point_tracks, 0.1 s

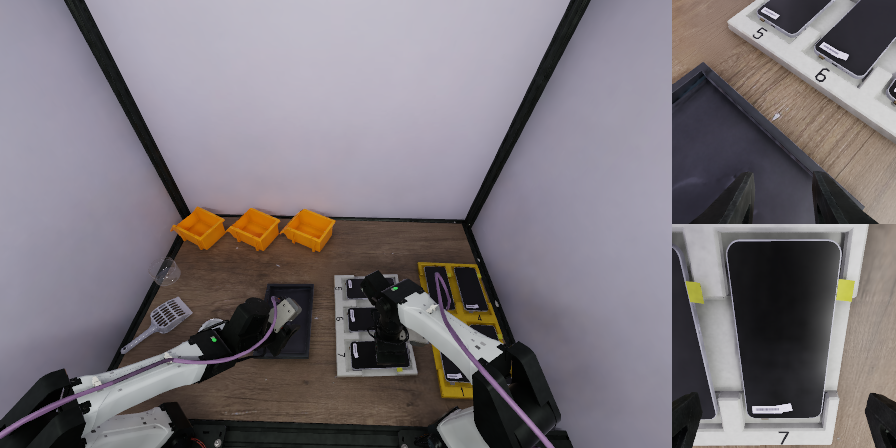R 127 318 762, -1 69 72, 3 72 -69, 87. L -118 269 776, 55 7 83, 68 54 -49, 30. Camera 859, 1 -69 -73
0: (390.4, 324.2, 0.675)
1: (381.1, 324.5, 0.799)
2: (386.9, 365.5, 0.725)
10: (257.8, 335.0, 0.676)
11: (298.0, 330.4, 0.764)
12: (286.9, 317.2, 0.788)

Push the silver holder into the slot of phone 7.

done
